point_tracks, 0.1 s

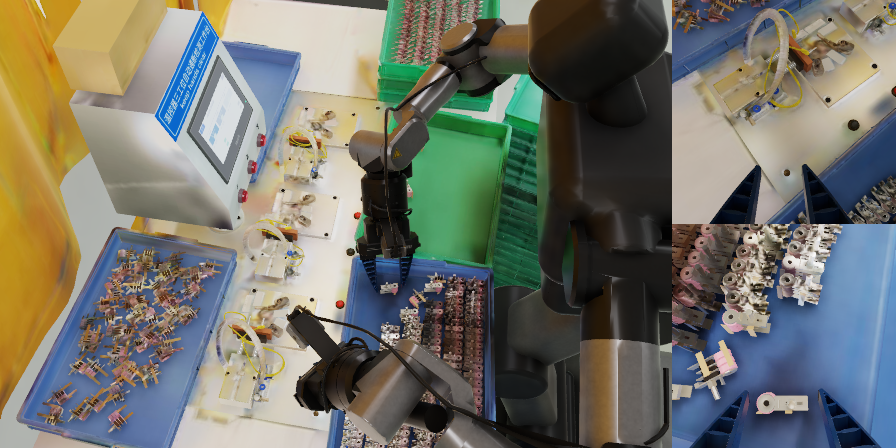R 107 121 1363, 9 94 32, -99 12 -8, 49. L -39 242 1089, -44 12 89, 71 -57 42, 28. Camera 1192, 0 -59 -80
0: (385.0, 227.9, 1.324)
1: (405.6, 281.6, 1.365)
2: (372.2, 286.0, 1.360)
10: (344.8, 380.4, 0.982)
11: (322.3, 363.7, 1.099)
12: (300.7, 383.6, 1.079)

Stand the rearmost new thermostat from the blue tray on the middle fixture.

0: (385.6, 230.8, 1.328)
1: (396.3, 285.5, 1.368)
2: (382.6, 287.3, 1.365)
10: (344.8, 380.4, 0.982)
11: (322.5, 363.5, 1.099)
12: (300.5, 383.8, 1.078)
